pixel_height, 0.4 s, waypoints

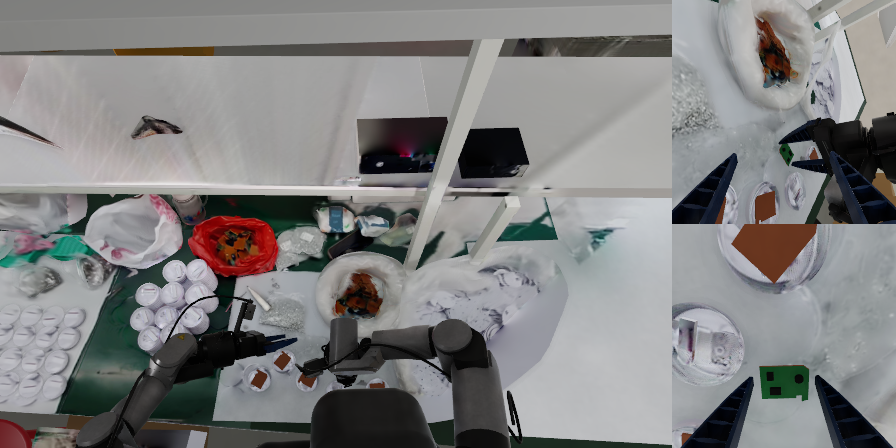R 13 1284 220, 0 100 0, -28 0 96, 55. L -146 1185 277, 87 41 29, 49 -82 -30, 80. Camera 1299, -1 88 47, 100 1 0

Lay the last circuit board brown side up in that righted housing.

R345367013500500500474 L287339114500500500501
